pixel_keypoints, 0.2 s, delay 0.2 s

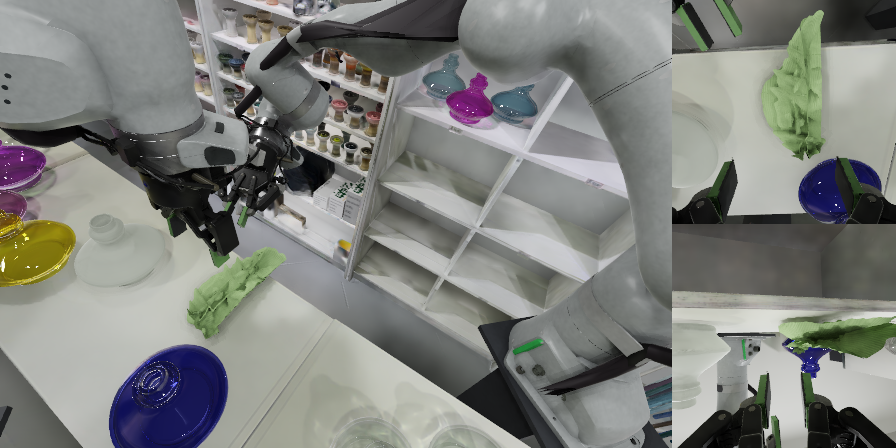R -204 -11 619, -27 91 -32, 96 25 -10, 30. L -206 35 472, -10 68 72, 83 46 -32, 88. Camera 538, 10 -68 -72

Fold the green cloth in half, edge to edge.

done
